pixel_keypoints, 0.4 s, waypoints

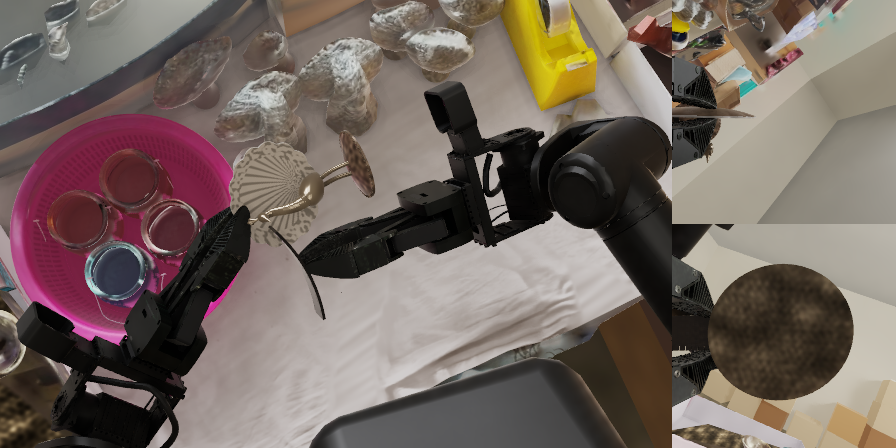R -26 42 892, -91 36 -21, -29 -18 94, 31. L -93 -8 877, 56 -83 -9, 37 35 -86, 9. Camera 1230, 0 -16 -99

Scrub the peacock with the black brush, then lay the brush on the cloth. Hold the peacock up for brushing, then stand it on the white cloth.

R617471510516536529510530496 L341636500410493505403483496
